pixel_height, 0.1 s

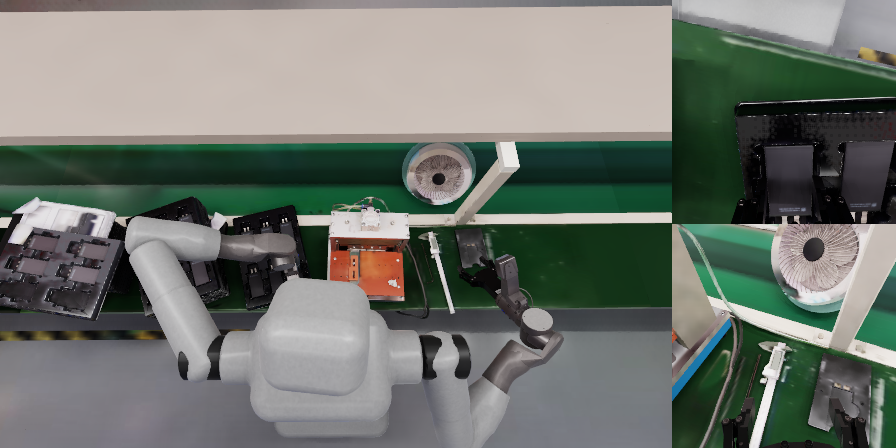R 403 1053 270, -32 57 76, 93 1 38, 70. L -145 1182 274, 0 100 0, -97 0 -25, 42. Camera 1206, -1 93 36, 100 1 0

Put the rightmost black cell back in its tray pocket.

L296274024500500500491
